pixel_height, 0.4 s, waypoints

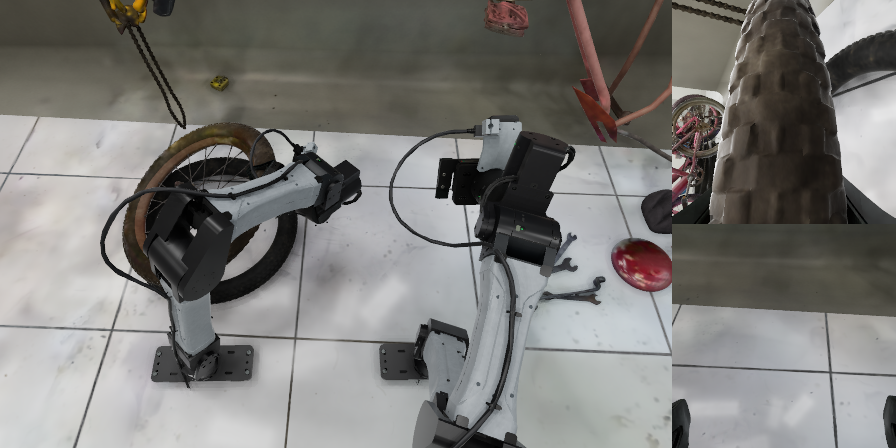R 230 537 410, -1 52 85, 100 -1 2, 98. L -159 669 479, -71 34 61, 43 90 0, 44. Camera 867, 0 88 48, 100 0 0

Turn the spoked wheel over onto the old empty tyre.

R472164330 L268204126491494489497
